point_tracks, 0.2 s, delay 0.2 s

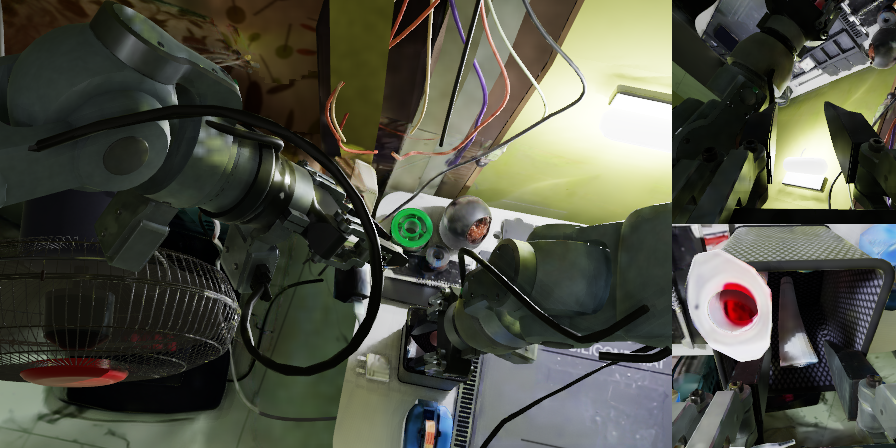R 94 144 898, -32 32 89, -11 92 -37, 37. L 46 20 664, 64 30 70, -44 -60 66, 31. Camera 974, 0 -34 -94
0: (465.0, 327.0, 0.791)
1: (418.3, 323.8, 0.908)
2: (414.8, 371.8, 0.887)
10: (294.6, 202.5, 0.579)
11: (375.8, 229.8, 0.681)
12: (404.4, 266.7, 0.647)

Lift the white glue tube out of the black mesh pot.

0: (462.4, 327.2, 0.795)
1: (415.2, 339.2, 0.906)
2: (414.0, 356.0, 0.899)
10: (293.3, 201.8, 0.579)
11: (374.4, 228.8, 0.680)
12: (402.7, 265.1, 0.647)
